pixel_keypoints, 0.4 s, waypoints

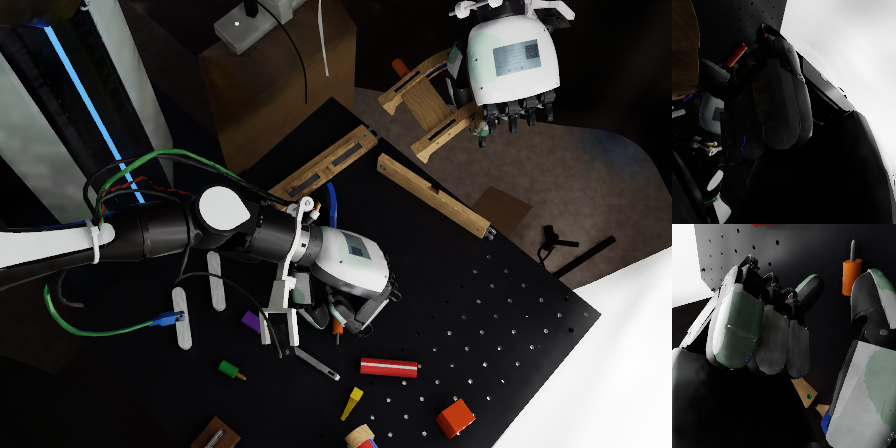R 4 120 910, 0 40 92, -100 -1 0, 24, tips 39 96 69, 39 47 74, 24 75 5, 40 72 -8, 55 70 -20. L 163 -134 867, -39 44 80, 30 89 -35, 14, tips 17 -92 80, 18 -50 80, 14 -73 18, 31 -73 7, 48 -74 -3. Camera 913, 0 -41 -91

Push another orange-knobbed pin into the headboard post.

R503596516522640514484640514t500500500i500501500 L692244501635347504629327498t500500500
